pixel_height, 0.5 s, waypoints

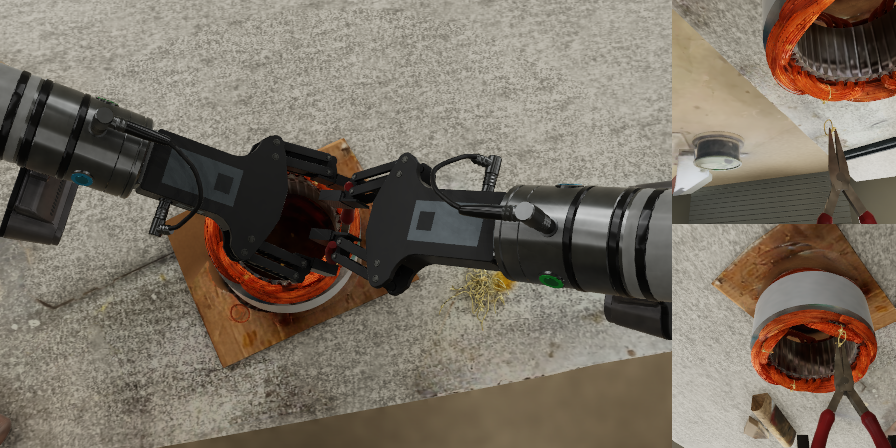R 0 527 128, -75 62 21, -25 3 -97, 21. L -6 548 129, 89 41 -22, 26 -3 97, 56. Camera 777, 0 97 23, 100 0 0

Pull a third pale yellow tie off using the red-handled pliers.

R500246224504488518505 L482250207505488517474
